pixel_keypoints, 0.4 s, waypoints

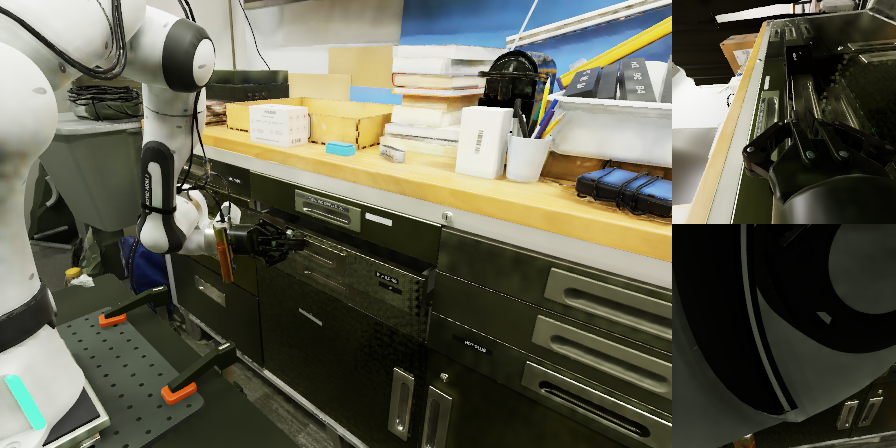R -87 43 906, 98 5 -17, 3 89 45, 22. Camera 535, 1 -93 -38

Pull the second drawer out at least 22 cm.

R403529473451527477452538467
